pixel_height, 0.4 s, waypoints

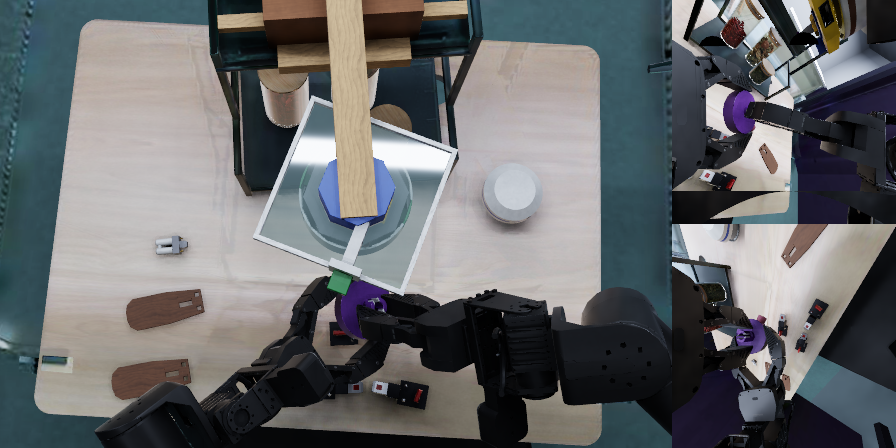R 52 1061 103, -56 79 26, -81 -45 -38, 34. L 44 1094 115, 65 45 62, 53 32 -79, 80. Camera 1206, 0 98 20, 100 0 0

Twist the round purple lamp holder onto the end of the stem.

R401316181501500499501 L369304112500500500485
